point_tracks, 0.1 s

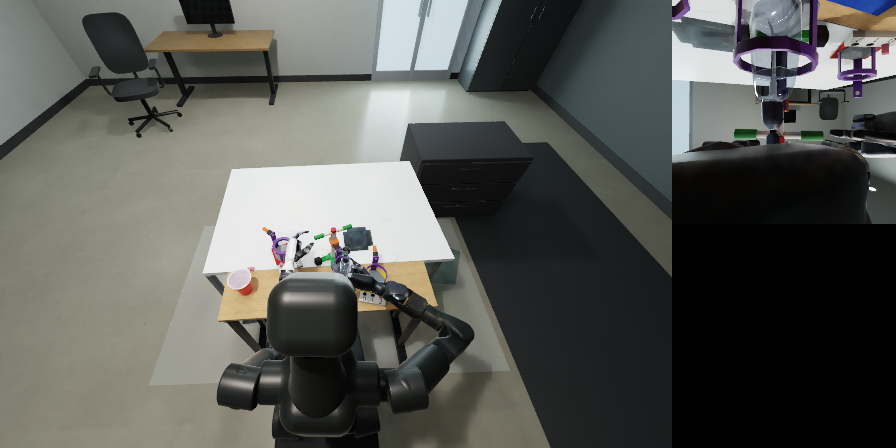R 48 166 1065, -38 -46 80, -91 32 -25, 57, tips -55 85 167, -60 158 180, -50 91 113, -69 94 108, -86 95 101. L -110 63 1122, 83 -29 48, -39 -91 11, 44, tips -5 113 152, -4 179 160, 16 107 102, 27 112 103, 43 113 105. Camera 1141, 0 -63 -78
0: (361.6, 284.4, 0.969)
1: (356.4, 261.8, 1.075)
2: (339.2, 268.7, 1.055)
3: (-0.055, 0.085, 0.167)
4: (-0.060, 0.158, 0.180)
5: (-0.050, 0.091, 0.113)
6: (-0.069, 0.094, 0.108)
7: (-0.086, 0.095, 0.101)
10: (284.1, 248.4, 1.064)
11: (307.3, 231.8, 1.126)
12: (313.0, 245.8, 1.118)
13: (-0.005, 0.113, 0.152)
14: (-0.004, 0.179, 0.160)
15: (0.016, 0.107, 0.102)
16: (0.027, 0.112, 0.103)
17: (0.043, 0.113, 0.105)

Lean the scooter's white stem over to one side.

0: (361.6, 284.4, 0.969)
1: (357.0, 261.5, 1.075)
2: (338.6, 268.9, 1.055)
3: (-0.055, 0.086, 0.167)
4: (-0.060, 0.157, 0.180)
10: (291.4, 246.1, 1.071)
11: (313.8, 229.3, 1.134)
12: (320.0, 244.3, 1.126)
13: (-0.005, 0.114, 0.152)
14: (-0.004, 0.178, 0.160)
